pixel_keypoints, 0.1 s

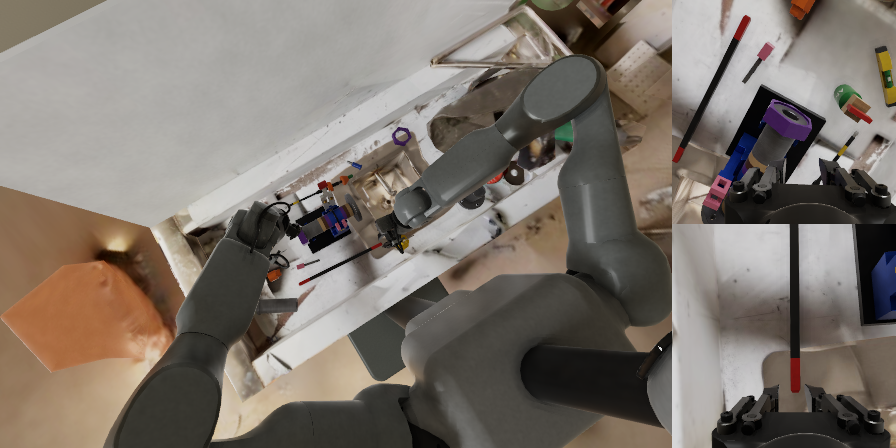R 159 64 1005, -11 36 93, -44 -85 28, 28. L -127 1 865, 14 -2 99, -85 -52 11, 36. Camera 1069, 0 -18 -98

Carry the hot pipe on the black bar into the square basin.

R554511504549540502541518505 L436514524446505520457521520
